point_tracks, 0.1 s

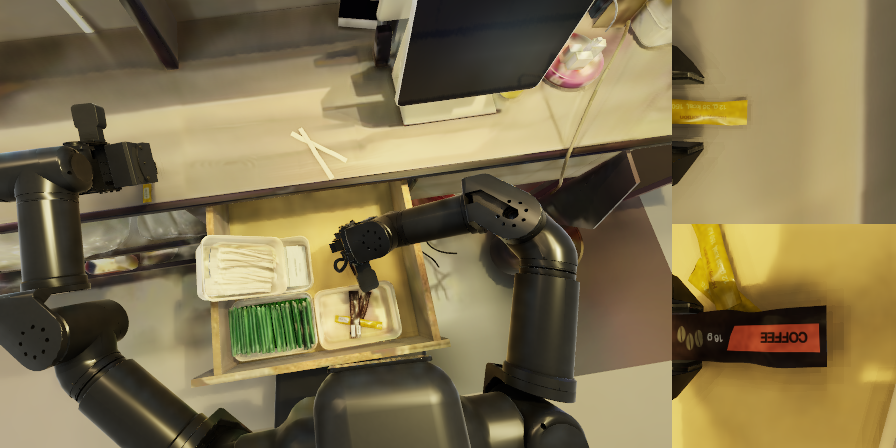R 30 49 965, -10 1 99, -93 36 -10, 33. L -488 -138 815, -6 -19 98, 99 -14 4, 45. Camera 772, 0 -26 -96
0: (352.0, 242.1, 0.846)
1: (354.2, 237.1, 0.968)
2: (337.7, 243.6, 0.963)
10: (114.0, 170.4, 0.697)
11: (156.0, 167.6, 0.816)
12: (130.2, 170.9, 0.814)

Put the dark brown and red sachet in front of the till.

0: (352.9, 238.5, 0.800)
1: (353.4, 234.1, 0.922)
2: (339.0, 239.8, 0.917)
10: (107.6, 170.2, 0.658)
11: (154.7, 167.9, 0.776)
12: (127.2, 168.8, 0.775)
